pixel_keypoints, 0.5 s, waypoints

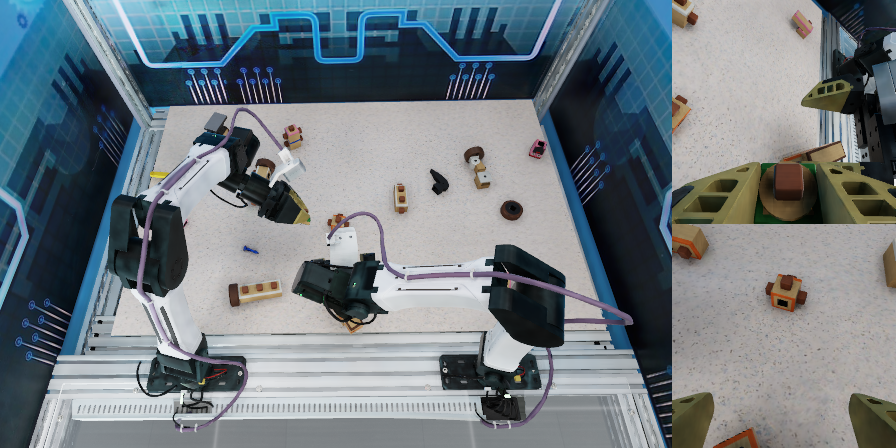R 14 78 903, -5 -31 95, 99 -11 2, 75. L -68 -21 883, 85 45 29, 12 37 -92, 30. Camera 933, -2 -49 -87

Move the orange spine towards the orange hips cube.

R529629428491620433537592450 L418442478470488487470478474
